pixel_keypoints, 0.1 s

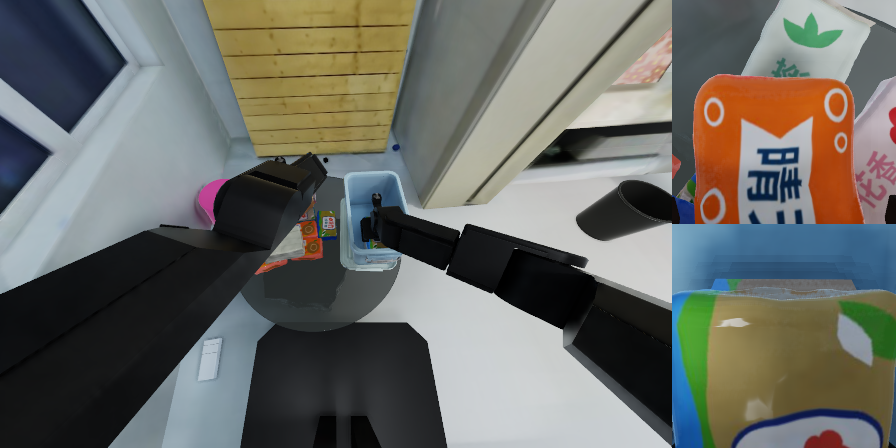R 128 38 705, -1 32 95, 100 -6 3, 58. L -147 -113 767, -34 18 92, 67 -64 37, 90. Base. Camera 691, 0 -51 -86

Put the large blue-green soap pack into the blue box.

R546500500524518499553516500 L465435501465445491452461511 B500500500
